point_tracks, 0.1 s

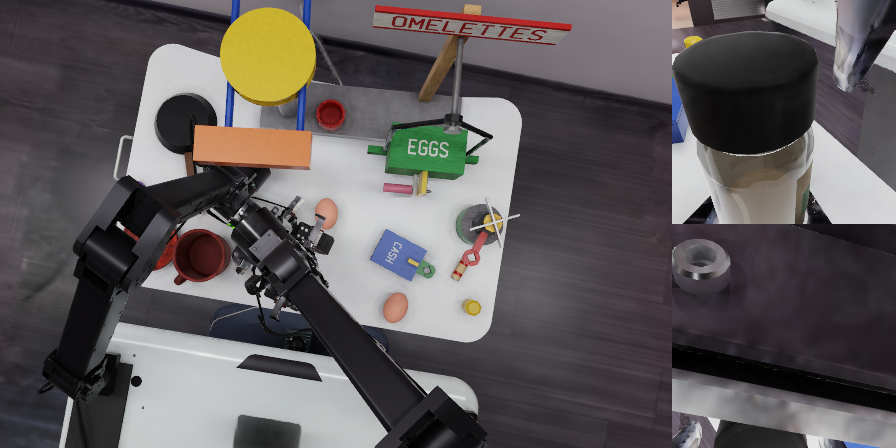R -54 69 883, 2 5 100, 44 -90 4, 56. L -60 67 955, 76 64 14, -64 77 -3, 38. Camera 999, 0 -5 -100
0: (296.7, 268.4, 0.763)
1: (292.9, 286.6, 0.882)
2: (313.3, 245.4, 0.885)
10: (250.2, 218.4, 0.939)
11: (291.9, 274.0, 0.954)
12: (312.8, 249.0, 0.956)

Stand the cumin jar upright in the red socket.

0: (296.3, 268.0, 0.762)
1: (292.3, 286.2, 0.881)
2: (312.8, 244.6, 0.884)
10: (250.2, 218.4, 0.939)
11: (298.8, 265.7, 0.955)
12: (306.0, 257.2, 0.955)
